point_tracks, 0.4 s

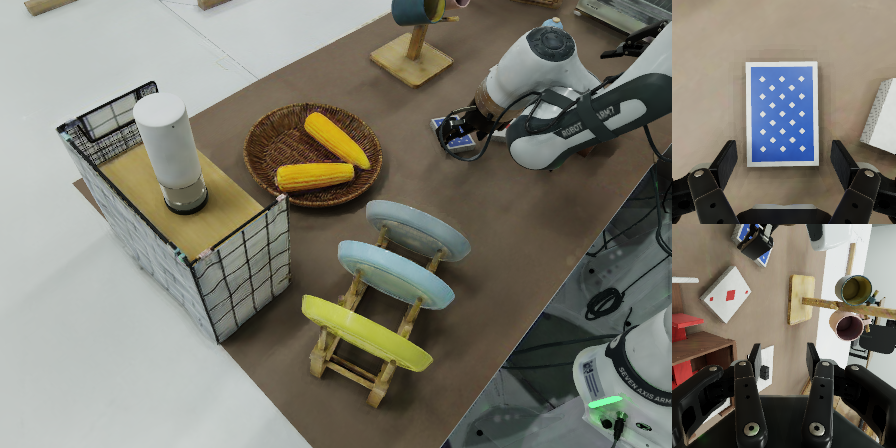R 512 -293 866, -66 -14 74, -38 -79 -48, 46. L 273 -184 1020, -15 26 95, 96 -19 20, 87. Camera 732, 7 -57 -82
0: (687.8, 59.2, 0.777)
1: (611.1, 83.7, 0.882)
2: (607.9, 50.1, 0.851)
10: (484.9, 114.0, 0.905)
11: (481.8, 136.8, 1.031)
12: (437.9, 144.3, 1.009)

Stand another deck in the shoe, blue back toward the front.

0: (687.6, 58.8, 0.776)
1: (610.8, 83.4, 0.881)
2: (607.6, 50.0, 0.850)
10: (482.7, 116.8, 0.913)
11: (471.1, 140.5, 1.034)
12: (444.1, 145.1, 1.020)
